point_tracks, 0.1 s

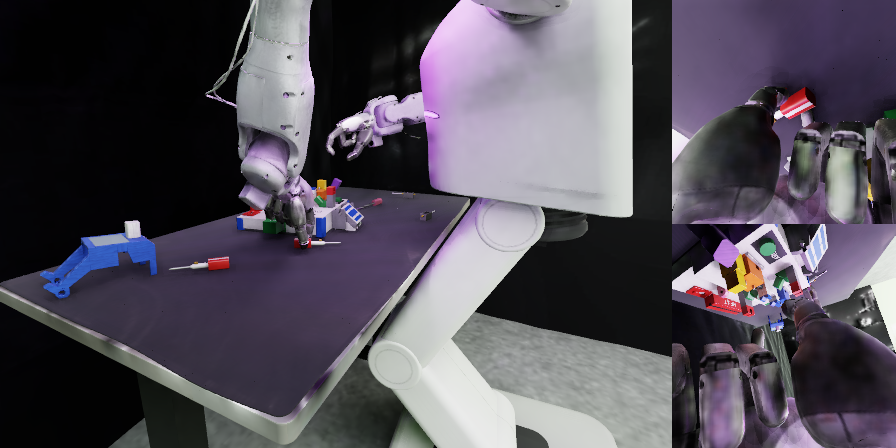R 15 -197 990, -29 92 -26, 96 29 -6, 36, tips -41 -72 200, -38 -116 199, -18 -75 99, 1 -78 90, 19 -87 80. L -70 40 744, 0 97 25, -5 -25 97, 27, tips -44 78 197, -42 113 197, -17 75 101, 3 76 93, 21 82 84. Camera 243, 0 -97 -26
0: (352.9, 120.2, 1.021)
1: (331.9, 152.7, 0.991)
2: (350.5, 158.1, 0.988)
3: (-0.041, -0.072, 0.200)
4: (-0.038, -0.116, 0.199)
5: (-0.018, -0.075, 0.099)
6: (0.001, -0.078, 0.090)
7: (0.019, -0.087, 0.080)
10: (301.9, 187.3, 0.713)
11: (304.0, 239.3, 0.767)
12: (303.0, 246.0, 0.721)
13: (-0.044, 0.078, 0.197)
14: (-0.042, 0.113, 0.197)
15: (-0.017, 0.075, 0.101)
16: (0.003, 0.076, 0.093)
17: (0.021, 0.082, 0.084)

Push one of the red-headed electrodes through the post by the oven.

0: (352.9, 120.2, 1.021)
1: (331.5, 152.7, 0.991)
2: (350.9, 158.2, 0.988)
3: (-0.040, -0.073, 0.200)
4: (-0.037, -0.115, 0.199)
10: (301.9, 187.3, 0.713)
11: (304.0, 239.1, 0.768)
12: (302.9, 246.3, 0.719)
